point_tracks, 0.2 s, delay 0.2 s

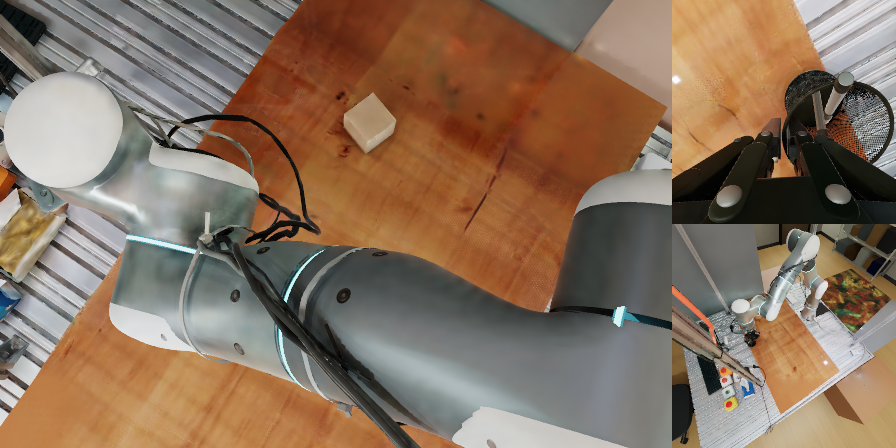R -227 -13 973, -1 16 99, -45 -88 13, 4. Camera 1069, 0 -18 -98
0: (156.4, 198.5, 0.855)
1: (180.8, 221.9, 0.972)
2: (174.0, 207.5, 0.975)

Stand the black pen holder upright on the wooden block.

0: (181.1, 175.6, 0.847)
1: (202.6, 200.7, 0.964)
2: (196.6, 188.3, 0.967)
